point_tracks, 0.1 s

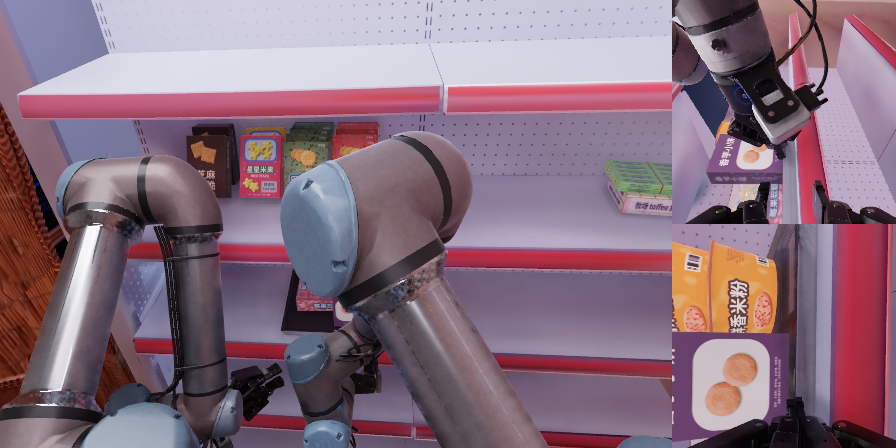R 16 257 1004, 10 -32 94, 2 95 31, 0. L -127 325 936, 81 -36 46, 5 83 56, 37. Camera 790, -5 -84 -55
0: (338.2, 369.0, 0.891)
1: (343.1, 332.3, 1.001)
2: (343.3, 339.9, 1.007)
10: (224.3, 407.1, 0.880)
11: (278.1, 384.5, 0.951)
12: (274.7, 367.5, 0.920)

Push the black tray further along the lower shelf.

0: (338.6, 368.3, 0.894)
1: (343.5, 332.0, 1.004)
2: (343.7, 339.5, 1.010)
10: (224.3, 407.2, 0.880)
11: (278.1, 384.5, 0.951)
12: (274.7, 367.6, 0.920)
